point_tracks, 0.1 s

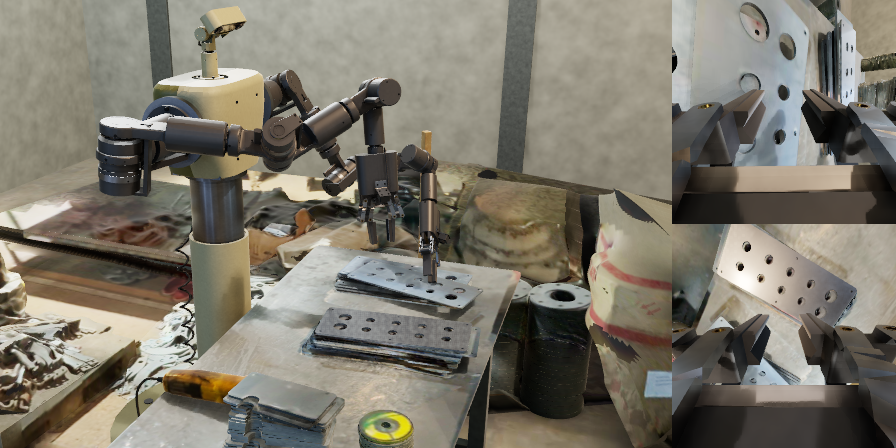R 109 31 1800, 8 98 20, -97 13 -22, 31. L 253 136 2040, -4 90 -44, -33 -43 -84, 38. Camera 900, 0 -94 -34
0: (378.2, 187.0, 1.776)
1: (392.1, 235.5, 1.805)
2: (371.7, 238.3, 1.794)
10: (429.5, 234.4, 2.093)
11: (427.5, 270.7, 2.016)
12: (432.5, 278.7, 2.065)

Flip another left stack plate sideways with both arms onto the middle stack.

0: (377.7, 188.4, 1.775)
1: (391.6, 236.9, 1.805)
2: (370.6, 239.7, 1.793)
10: (431.0, 233.1, 2.104)
11: (429.0, 269.7, 2.029)
12: (434.0, 277.5, 2.080)
